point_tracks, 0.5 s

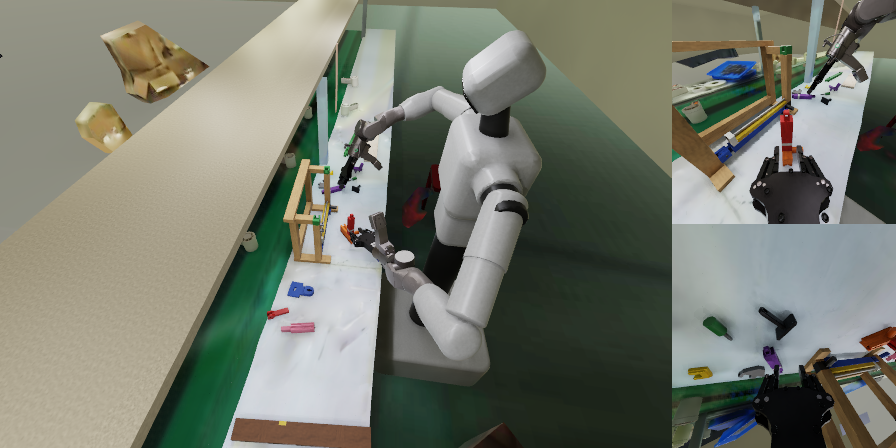R 22 -180 1379, -41 82 40, 18 50 -84, 35. L 76 32 1141, -49 -40 77, 86 -36 36, 31. Camera 906, 0 -70 -71
0: (352.3, 160.1, 1.331)
1: (339.6, 181.7, 1.402)
2: (342.1, 186.5, 1.356)
10: (375.2, 247.4, 1.048)
11: (362.0, 230.0, 1.150)
12: (350.6, 235.0, 1.131)

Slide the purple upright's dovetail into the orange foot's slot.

0: (350.7, 158.2, 1.338)
1: (335.6, 177.2, 1.413)
2: (340.4, 184.0, 1.377)
10: (375.2, 247.4, 1.048)
11: (362.1, 230.0, 1.150)
12: (350.6, 235.1, 1.131)
